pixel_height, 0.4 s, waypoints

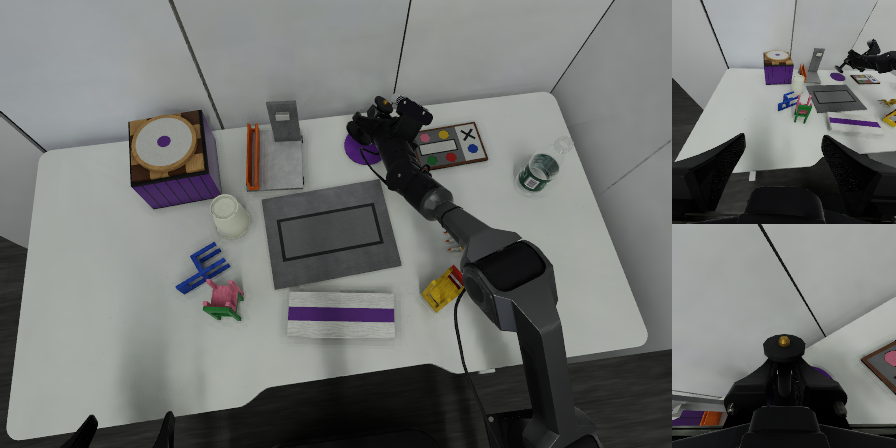R 85 763 547, -19 38 91, 82 57 -6, 17. L -275 641 -36, -1 54 84, 100 -4 4, 100. Camera 860, 0 93 37, 100 0 0

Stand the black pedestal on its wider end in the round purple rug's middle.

R372113099521510465485 L129425219
